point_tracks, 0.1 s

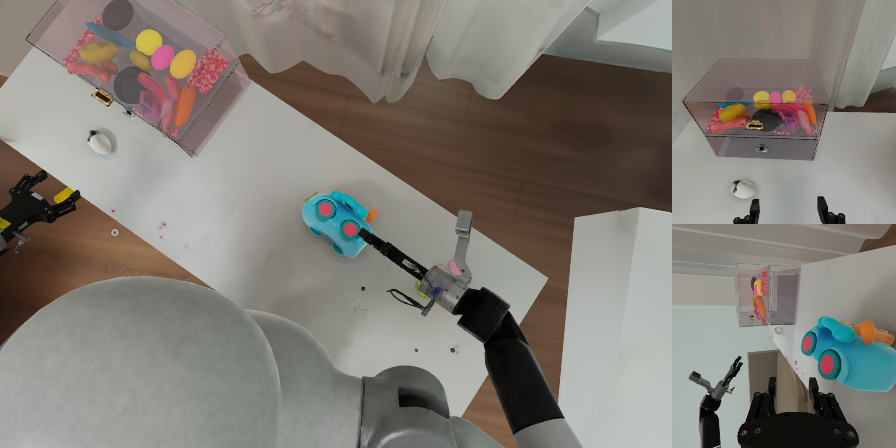R 66 28 913, -75 -53 39, 30 25 92, 40. L -531 -70 879, 41 -64 65, 86 50 -5, 69. Camera 1123, 0 -11 -99
0: (419.8, 272.8, 0.866)
1: (366.0, 234.9, 0.886)
2: (373.1, 241.6, 0.940)
10: (1.2, 228.2, 0.802)
11: (76.4, 199.2, 0.877)
12: (37.3, 175.8, 0.882)

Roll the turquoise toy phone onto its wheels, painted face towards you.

0: (424.2, 261.0, 0.861)
1: (366.8, 228.3, 0.883)
2: (375.7, 234.3, 0.938)
